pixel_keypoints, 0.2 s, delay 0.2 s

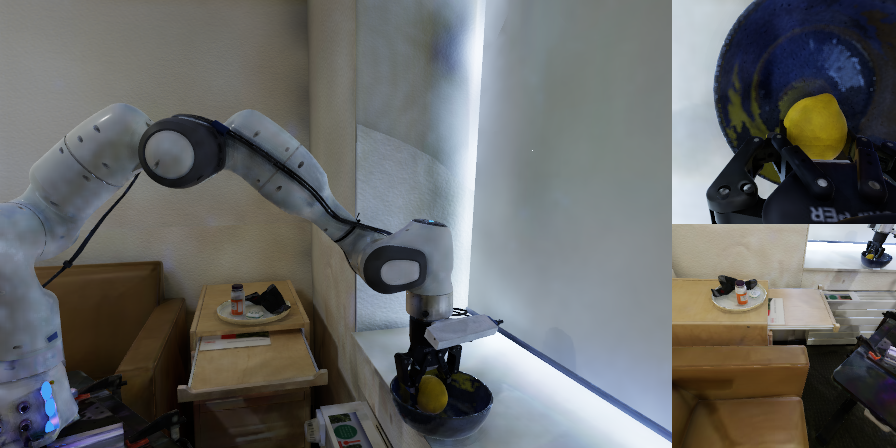R 183 338 810, 2 99 14, -92 7 -38, 62. Camera 644, 2 -99 -13

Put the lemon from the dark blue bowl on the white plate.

R590608492599693481581699500
